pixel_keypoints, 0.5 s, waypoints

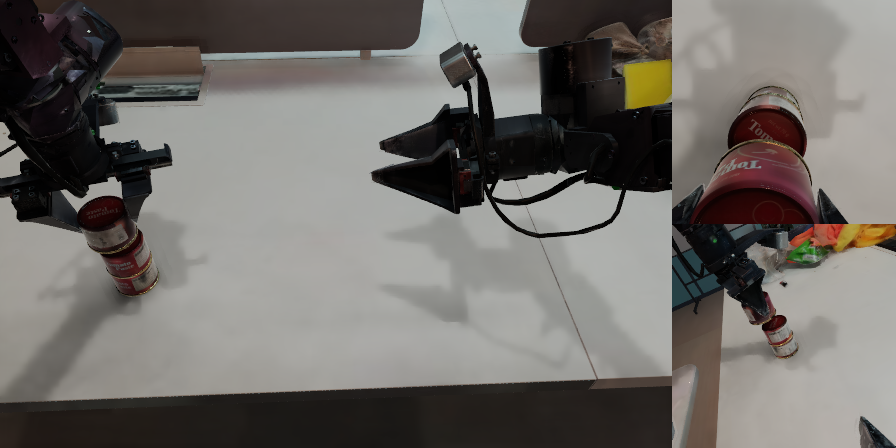R 54 -63 519, -97 8 21, 16 -44 88, 87. L -250 -5 564, -4 56 83, 96 -21 20, 52. Camera 533, 0 -68 -73

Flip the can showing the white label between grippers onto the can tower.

R677386501548437496556382504 L235388536301488528248505532
